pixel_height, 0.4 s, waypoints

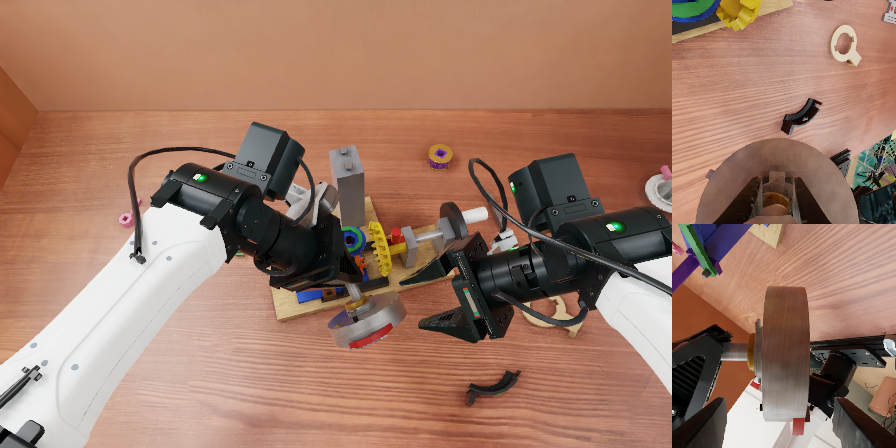R 68 520 186, -79 62 1, 39 51 -77, 52. L -16 539 229, 63 78 -3, 78 -63 0, 14. Camera 754, -5 87 49, 100 6 0

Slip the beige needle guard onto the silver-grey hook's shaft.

R396310221500500501501 L349275216500500500486
